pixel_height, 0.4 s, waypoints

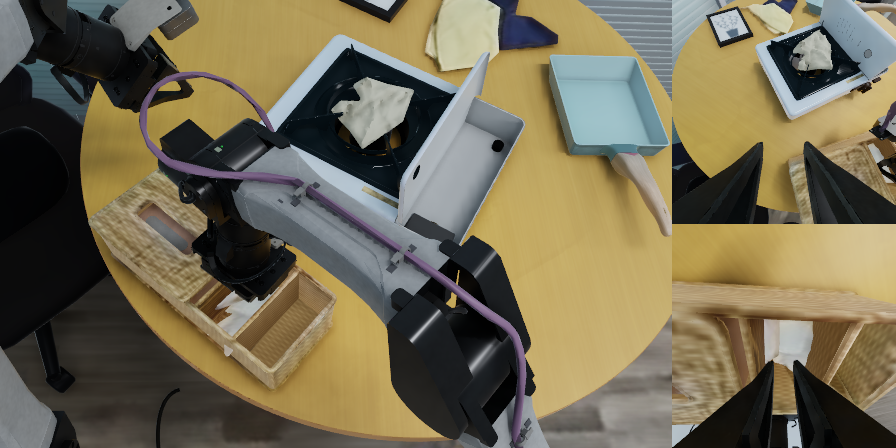R -73 666 280, -6 99 -9, 81 0 -58, 19. L -162 527 489, 55 75 37, 56 -1 -83, 40. Camera 749, 5 87 49, 100 -6 0

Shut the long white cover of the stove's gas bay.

R278265144527503506518 L174078222500500500500
